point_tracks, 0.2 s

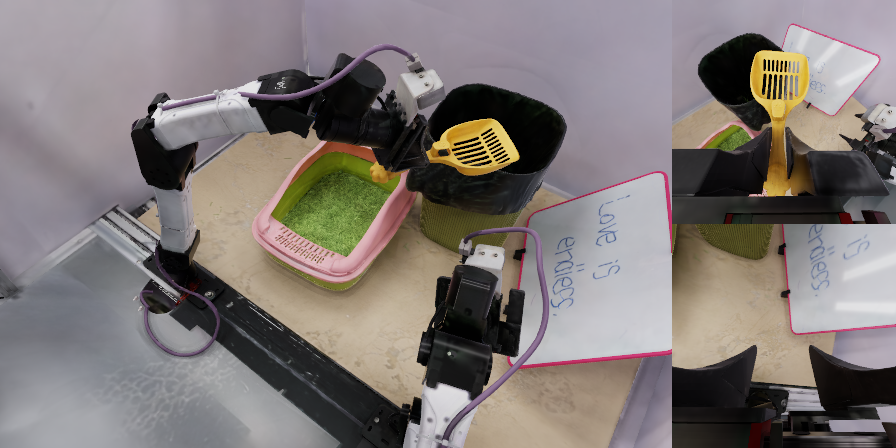R 246 168 821, 49 -11 87, 87 12 -48, 79. L 140 -115 806, 88 4 47, 27 77 -58, 22. Camera 938, 0 -63 -78
0: (465.1, 348.5, 0.717)
1: (454.9, 318.4, 0.845)
2: (514.9, 331.3, 0.798)
10: (358.5, 145.3, 0.750)
11: (426.6, 162.5, 0.794)
12: (417.1, 145.1, 0.818)

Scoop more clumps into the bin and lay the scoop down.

0: (473.9, 347.7, 0.708)
1: (464.8, 318.9, 0.835)
2: (524.2, 339.9, 0.787)
10: (356.2, 168.7, 0.734)
11: (424.1, 177.9, 0.782)
12: (419.0, 169.5, 0.795)
